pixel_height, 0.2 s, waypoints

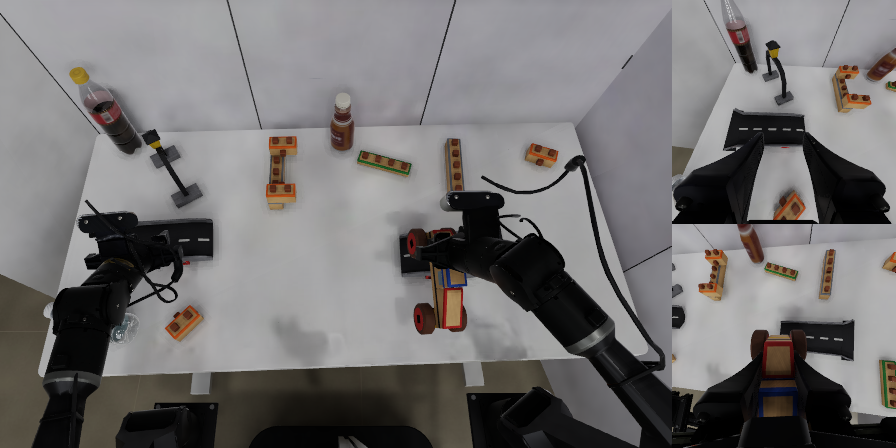R 176 639 265, -20 85 48, 98 17 11, 31. L -325 668 290, -8 68 73, 99 0 11, 47. Camera 852, 0 90 43, 100 0 0

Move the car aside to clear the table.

R459232210500517501489 L150239184500500500499
